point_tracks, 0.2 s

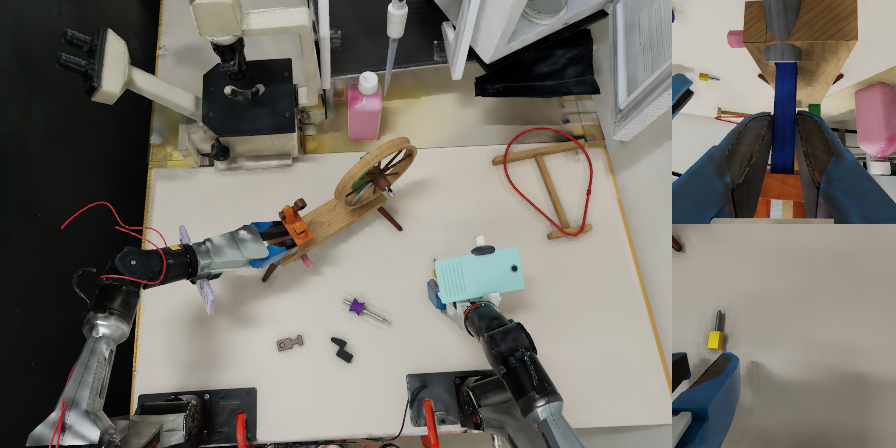R 228 124 952, -8 -28 96, 99 -15 4, 30. L -81 22 867, 69 -13 71, -49 -81 33, 15. Camera 984, -1 -32 -95
0: (465.3, 310.0, 0.837)
1: (433.5, 285.4, 0.951)
2: (457.0, 281.7, 0.952)
10: (239.8, 246.2, 0.782)
11: (288.9, 228.0, 0.873)
12: (297.4, 243.3, 0.861)

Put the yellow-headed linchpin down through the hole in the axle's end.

0: (464.7, 310.3, 0.836)
1: (432.4, 285.0, 0.949)
2: (456.4, 281.3, 0.951)
10: (239.9, 246.1, 0.782)
11: (290.8, 231.2, 0.870)
12: (295.6, 239.8, 0.864)
